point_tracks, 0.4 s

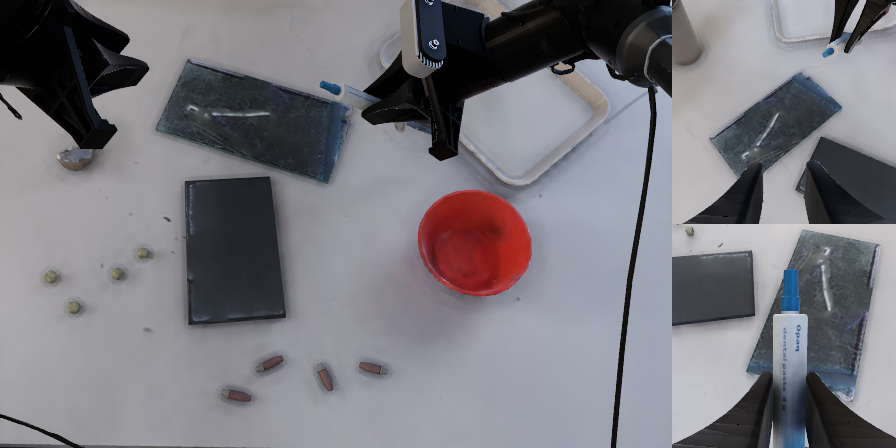R 41 -119 718, -77 26 58, 1 -91 42, 16. L -167 -129 561, 49 -9 87, 55 81 -23, 23. Camera 704, 6 -40 -91
0: (486.2, 55.7, 0.648)
1: (377.8, 118.8, 0.710)
2: (377.2, 88.2, 0.725)
10: (-23.4, 35.3, 0.457)
11: (133.0, 78.1, 0.556)
12: (106.4, 36.1, 0.566)

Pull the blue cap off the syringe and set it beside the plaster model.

0: (496.5, 53.4, 0.641)
1: (381.5, 104.0, 0.703)
2: (381.3, 86.2, 0.710)
10: (46.7, 2.2, 0.490)
11: (193.1, 65.2, 0.578)
12: (178.4, 23.4, 0.591)
